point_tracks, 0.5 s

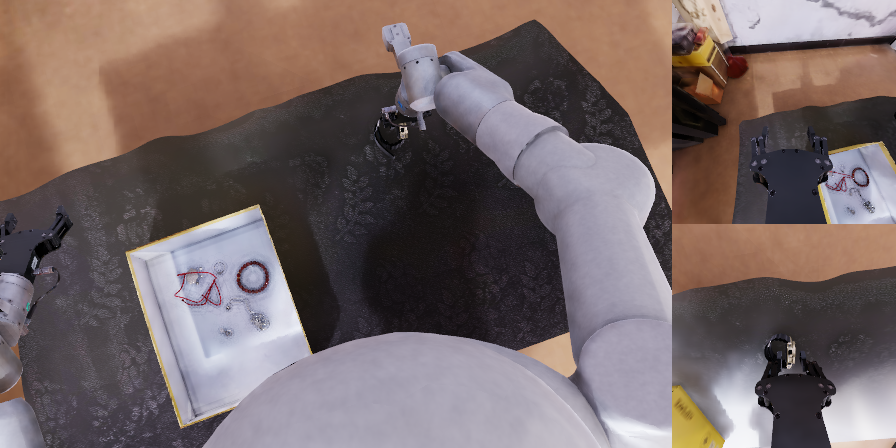R 126 -196 1194, -1 8 100, 98 -21 3, 32. L -452 -7 946, -11 -67 73, 99 -16 1, 69. Camera 1194, 0 -18 -98
0: (410.6, 103.4, 1.074)
1: (388.9, 123.4, 1.193)
2: (415.7, 117.8, 1.195)
10: (14.6, 277.8, 0.858)
11: (65.1, 214.8, 0.946)
12: (6.3, 224.2, 0.946)

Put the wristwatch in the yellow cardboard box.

0: (408.9, 107.5, 1.089)
1: (387.0, 126.7, 1.208)
2: (414.6, 121.4, 1.210)
10: (14.7, 277.6, 0.858)
11: (65.1, 214.6, 0.946)
12: (6.3, 224.0, 0.946)
